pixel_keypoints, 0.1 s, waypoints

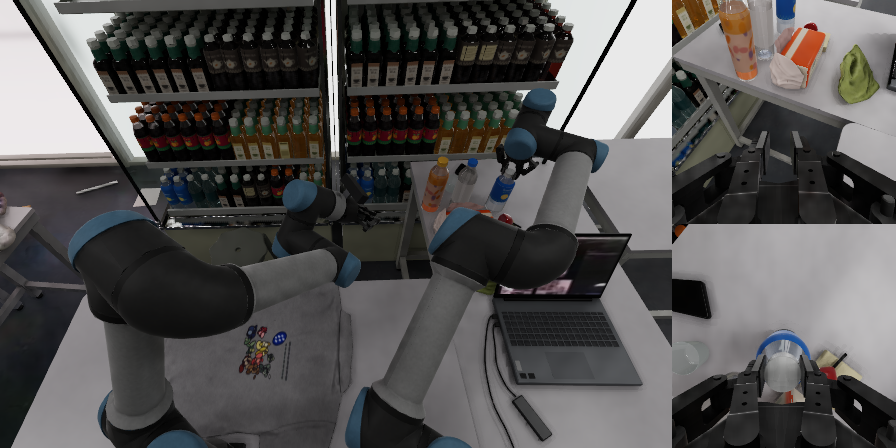R 576 -171 1157, 14 54 83, 68 56 -47, 30. L 105 -19 1007, 68 16 72, 44 69 -58, 20. Camera 987, -2 -64 -77

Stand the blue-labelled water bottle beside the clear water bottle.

R678382502665419496671424508 L509478500541499497532482502
